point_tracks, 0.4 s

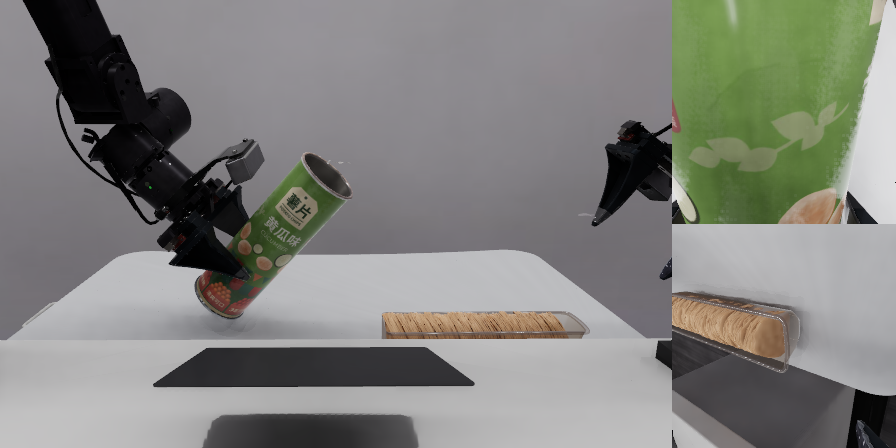R 293 19 528, -59 78 19, 81 57 15, 87. L -101 37 614, 71 67 20, -11 40 -91, 69. Camera 267, 0 -97 -23
0: (727.6, 142.7, 0.506)
1: (597.5, 211.5, 0.520)
2: (677.1, 274.0, 0.536)
10: (164.3, 183.8, 0.590)
11: (235.9, 275.8, 0.574)
12: (256.5, 240.2, 0.655)

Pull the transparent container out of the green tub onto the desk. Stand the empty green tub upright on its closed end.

0: (727.7, 140.2, 0.505)
1: (596.3, 207.7, 0.520)
2: (676.1, 271.6, 0.536)
10: (144.8, 216.1, 0.582)
11: (239.6, 278.1, 0.556)
12: (255.1, 248.9, 0.630)
